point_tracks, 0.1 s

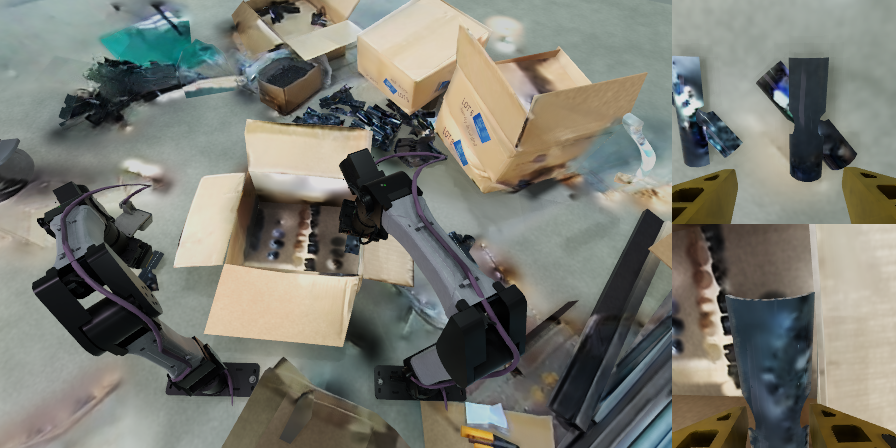R 46 11 779, -15 24 96, 97 21 10, 31. L -495 76 836, -15 37 92, 95 32 2, 55. Camera 869, 1 -51 -86
0: (369.5, 214.8, 0.663)
1: (345.6, 226.4, 0.776)
2: (367.8, 231.2, 0.781)
10: (107.2, 238.9, 0.726)
11: (144.9, 260.5, 0.837)
12: (114.9, 250.6, 0.835)

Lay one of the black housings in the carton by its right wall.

0: (350.2, 204.7, 0.665)
1: (328.9, 216.9, 0.777)
2: (346.4, 220.0, 0.783)
10: (107.4, 238.9, 0.727)
11: (145.4, 260.9, 0.837)
12: (115.9, 251.3, 0.836)
